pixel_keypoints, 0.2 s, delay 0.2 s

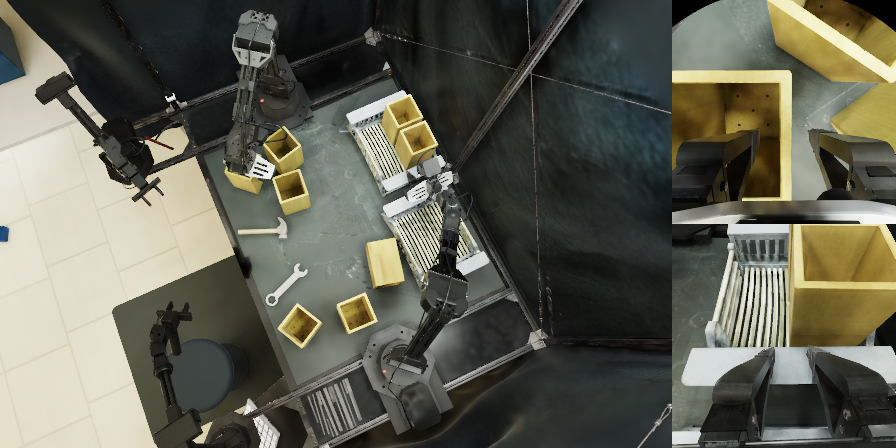R 245 -167 1410, -36 -61 71, 90 -42 9, 30. L -253 -160 1404, 7 6 100, 95 31 -8, 39. Camera 1426, 0 -24 -97

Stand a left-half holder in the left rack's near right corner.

R594455506569429507580420507 L411413502428426503414419502
